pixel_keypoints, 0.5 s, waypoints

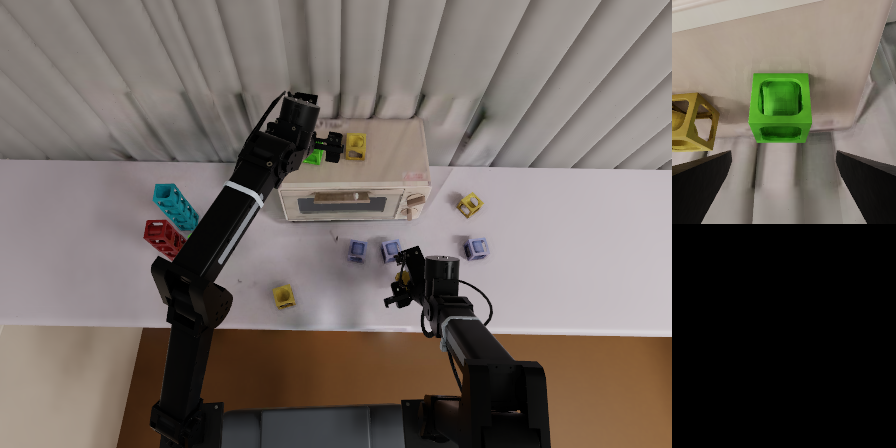R 176 140 909, -16 -8 98, -95 30 -13, 45. L -59 -187 837, 14 -34 93, -98 -18 8, 84. Camera 960, 0 -41 -91

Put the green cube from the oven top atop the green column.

R592606500580582499564591502 L463399535452380531498392530
